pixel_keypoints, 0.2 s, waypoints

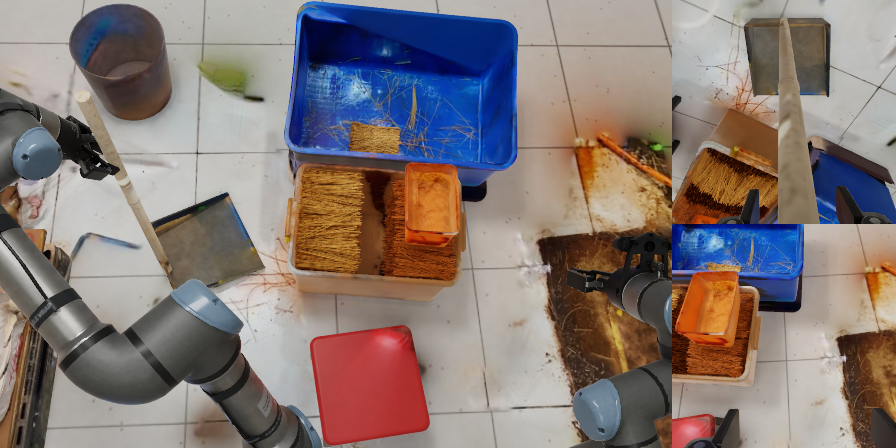R 479 90 1194, -7 -14 99, 100 3 8, 88. L -465 -131 1318, 37 21 90, -46 -81 38, 55. Camera 1791, 6 -39 -92

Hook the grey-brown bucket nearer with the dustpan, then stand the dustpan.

L239374505279393498284412510
